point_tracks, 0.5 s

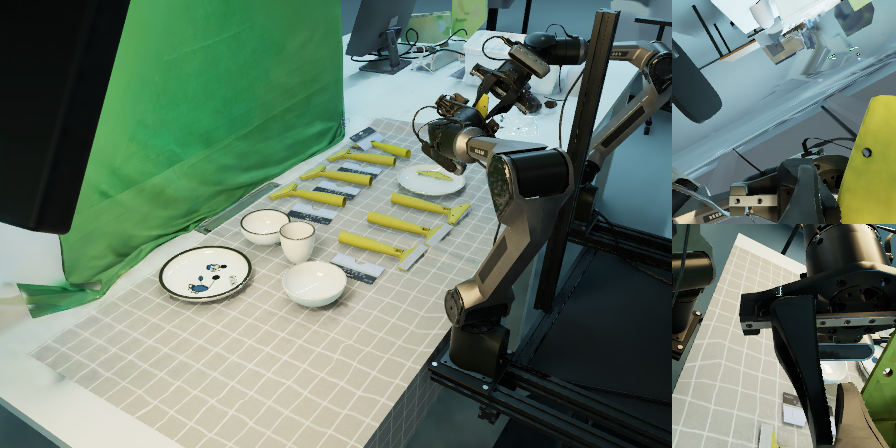R 296 -232 1205, -62 64 -45, -76 -63 15, 28. L 281 -219 1211, 43 -35 83, -76 -64 12, 56. Camera 746, 0 -86 -52
0: (513.6, 75.6, 1.259)
1: (493.9, 115.0, 1.201)
2: (474.6, 100.5, 1.209)
10: (460.7, 127.6, 1.111)
11: (461.4, 102.8, 1.216)
12: (491.2, 126.3, 1.206)

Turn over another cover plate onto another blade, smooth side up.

0: (514.5, 72.9, 1.255)
1: (493.6, 110.6, 1.197)
2: (477.1, 98.0, 1.203)
10: (460.0, 132.0, 1.116)
11: (460.8, 106.8, 1.220)
12: (491.0, 129.9, 1.210)
